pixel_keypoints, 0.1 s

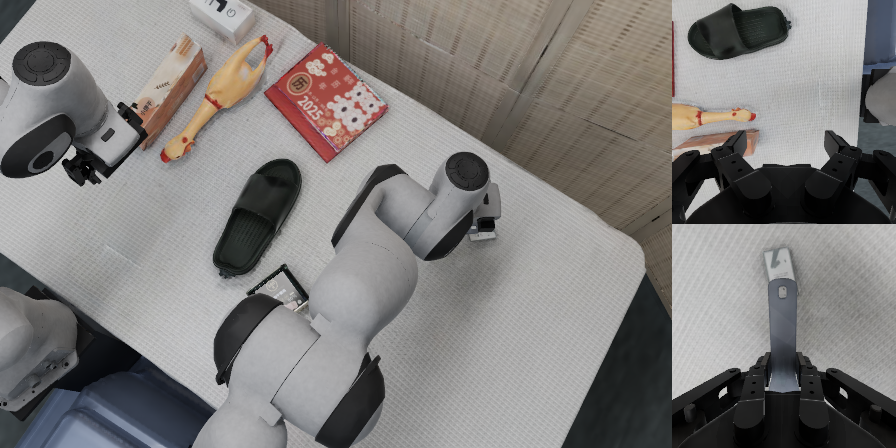R 200 10 1411, -1 28 96, 3 96 -28, 26. L -376 -111 1205, -2 28 96, -62 75 -23, 85. Camera 1425, 0 -28 -96

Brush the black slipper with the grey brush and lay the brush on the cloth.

R589465461580488462581503466
